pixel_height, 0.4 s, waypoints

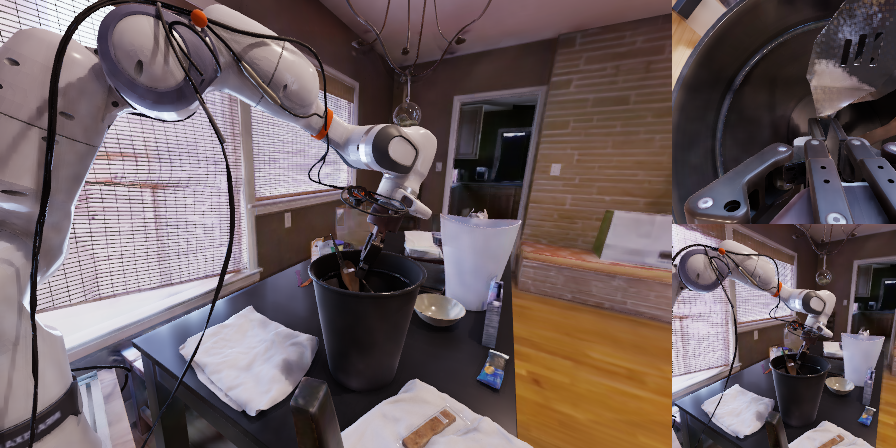R 61 245 585, -40 91 -15, 5 18 98, 10. Camera 510, 0 22 98, 100 -1 0

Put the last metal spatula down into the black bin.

R357311166500502498490
